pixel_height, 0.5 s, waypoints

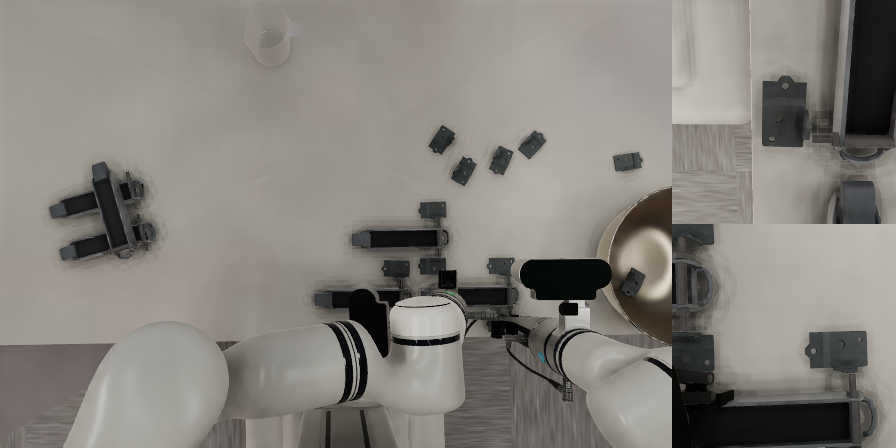R 260 694 -123, 0 100 0, 100 0 2, 13. L 175 698 -89, 31 95 0, -2 0 100, 30. Camera 720, 0 100 3, 100 0 0

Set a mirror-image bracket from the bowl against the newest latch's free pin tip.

R511319024501499499513 L451298023500500500470
